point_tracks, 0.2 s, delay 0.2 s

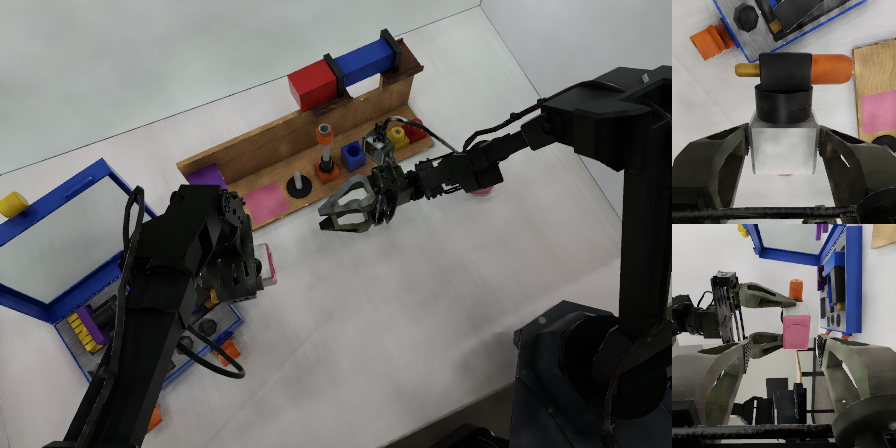R -14 -10 658, -94 34 -11, 3 38 93, 55. L -133 64 639, 2 38 92, -24 -90 38, 58. Camera 763, -1 -35 -94
0: (398.8, 191.7, 0.672)
1: (325.4, 207.1, 0.624)
2: (327.7, 226.4, 0.693)
10: (225.2, 238.7, 0.528)
11: (242.1, 243.4, 0.653)
12: (250.2, 292.3, 0.624)

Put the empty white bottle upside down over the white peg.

0: (398.8, 191.7, 0.672)
1: (325.4, 207.2, 0.624)
2: (327.7, 226.3, 0.693)
10: (243.7, 225.0, 0.526)
11: (256.5, 244.1, 0.643)
12: (265.4, 265.3, 0.631)
